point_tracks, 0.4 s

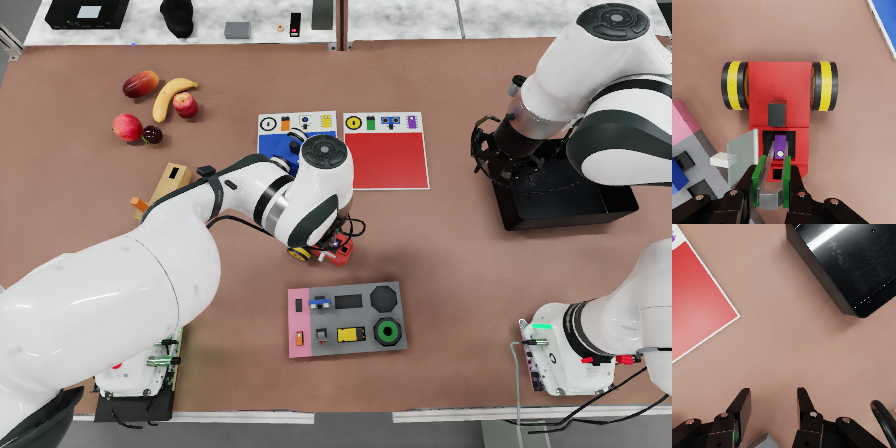R 323 -110 723, 2 35 94, 84 50 -20, 42. L -10 23 841, 2 37 93, 46 -83 32, 28. Camera 936, -2 -36 -93
0: (516.2, 138.6, 0.611)
1: (475.6, 165.0, 0.730)
2: (503.1, 178.8, 0.717)
10: (330.4, 213.7, 0.730)
11: (336.6, 225.1, 0.849)
12: (327.4, 241.6, 0.833)

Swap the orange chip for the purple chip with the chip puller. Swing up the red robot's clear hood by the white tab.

0: (516.2, 138.5, 0.611)
1: (475.7, 165.0, 0.729)
2: (503.0, 178.6, 0.717)
10: (330.0, 214.1, 0.725)
11: (335.4, 227.4, 0.843)
12: (328.0, 240.6, 0.830)
